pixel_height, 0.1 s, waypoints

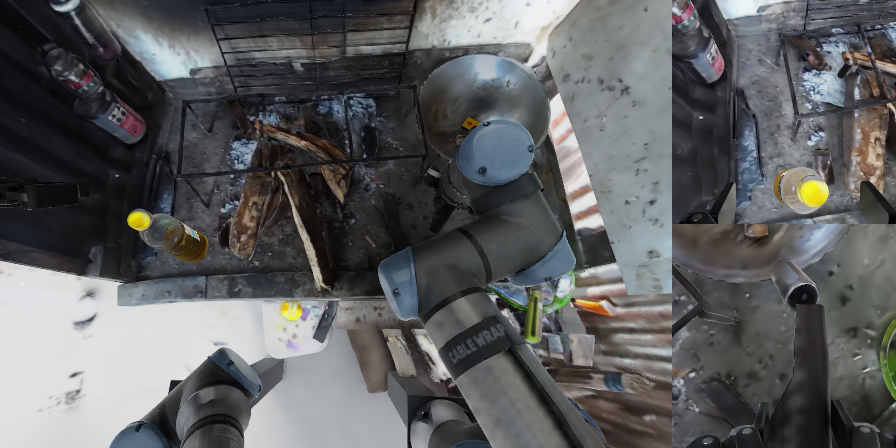R 223 616 247, 16 97 20, 79 0 -61, 48. L -417 403 186, 4 88 47, 100 0 -10, 88. Camera 813, -3 95 30, 100 3 0

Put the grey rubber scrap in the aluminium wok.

R466156205499501500460 L059186411500500500500
